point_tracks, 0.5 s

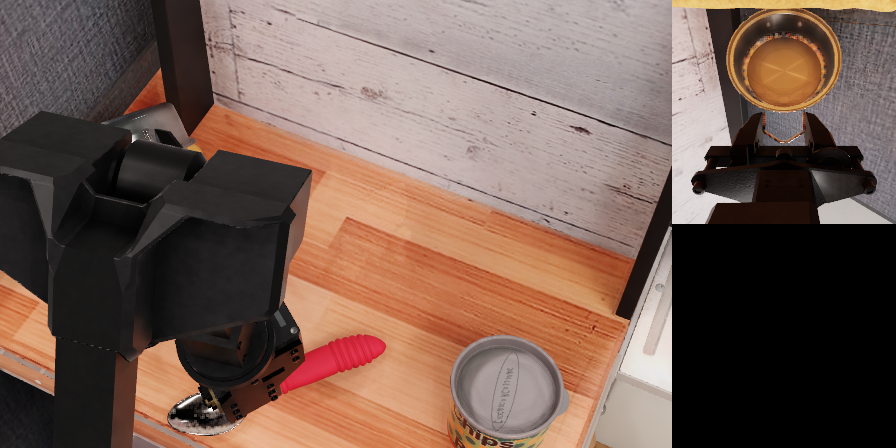R -126 -38 659, -42 -80 42, -90 35 -24, 37. Camera 620, 0 -57 -82
0: (206.3, 325.7, 0.608)
1: (177.6, 148.7, 0.666)
2: (91.3, 179.4, 0.652)

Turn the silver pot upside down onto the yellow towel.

0: (223.4, 359.4, 0.598)
1: (196.8, 210.2, 0.682)
2: (122.4, 237.1, 0.671)
